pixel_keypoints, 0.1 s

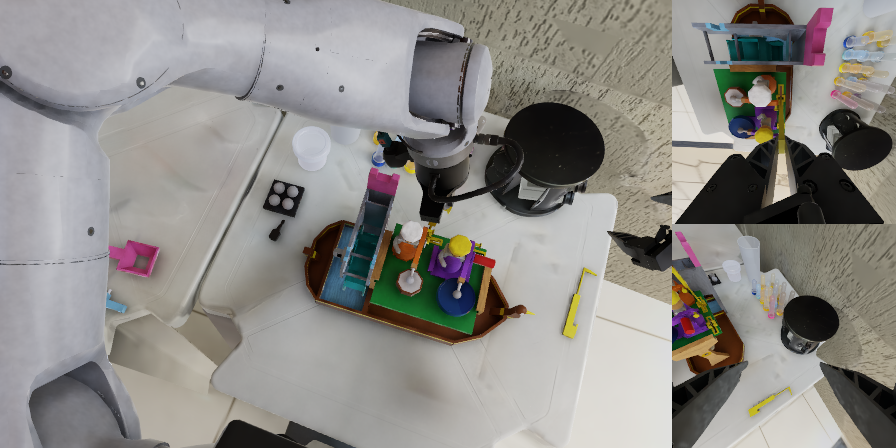R 430 -10 664, -24 -21 95, 80 -59 7, 82. L 164 -29 669, 25 45 86, 30 -88 37, 6. Camera 897, 0 -39 -92

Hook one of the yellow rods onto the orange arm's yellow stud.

R872519500770522500826456500 L607403510613464507611482510
